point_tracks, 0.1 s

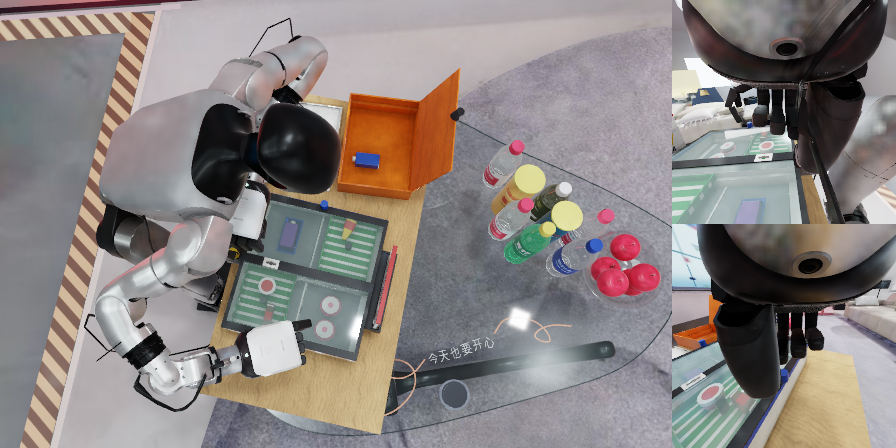R -99 221 1162, 5 2 100, 94 -32 -4, 33, tips 6 89 208, -10 171 200, -14 78 131, -32 79 122, -52 87 116. L -202 44 1205, -37 35 86, 37 -80 48, 35, tips -56 -92 194, -71 -175 185, -50 -79 119, -66 -79 108, -83 -83 96. Camera 1457, 0 -27 -96
0: (277.6, 344.6, 1.043)
1: (274.4, 337.7, 1.164)
2: (299.2, 329.3, 1.161)
3: (0.006, 0.089, 0.208)
4: (-0.010, 0.171, 0.200)
5: (-0.014, 0.078, 0.131)
6: (-0.032, 0.079, 0.122)
7: (-0.052, 0.087, 0.116)
10: (254.0, 225.0, 1.102)
11: (245.3, 234.3, 1.218)
12: (233.6, 255.6, 1.192)
13: (-0.056, -0.092, 0.194)
14: (-0.071, -0.175, 0.185)
15: (-0.050, -0.079, 0.119)
16: (-0.066, -0.079, 0.108)
17: (-0.083, -0.083, 0.096)

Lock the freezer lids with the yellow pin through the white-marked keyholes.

0: (277.7, 344.5, 1.043)
1: (273.5, 338.0, 1.164)
2: (300.1, 329.0, 1.161)
4: (-0.010, 0.170, 0.199)
7: (-0.051, 0.087, 0.115)
10: (246.9, 228.6, 1.099)
11: (238.1, 237.2, 1.215)
12: (226.5, 258.9, 1.189)
13: (-0.056, -0.093, 0.195)
